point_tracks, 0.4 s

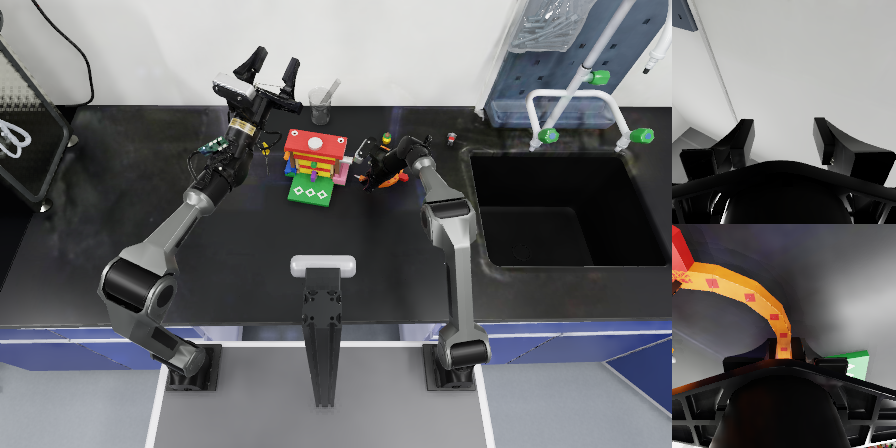R 94 -136 1228, -45 22 86, -49 75 -45, 13. L -110 -304 769, 41 -91 5, -90 -39 21, 57. Camera 1038, 2 -50 -87
0: (390.5, 164.4, 1.124)
1: (370.1, 174.5, 1.235)
2: (365.1, 182.1, 1.221)
10: (250.1, 118.3, 0.763)
11: (259.3, 54.0, 0.777)
12: (295.3, 66.8, 0.761)

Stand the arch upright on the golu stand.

0: (388.8, 163.2, 1.104)
1: (368.3, 175.9, 1.213)
2: (365.8, 181.1, 1.205)
10: (250.1, 118.3, 0.763)
11: (259.2, 53.9, 0.777)
12: (295.4, 66.8, 0.761)
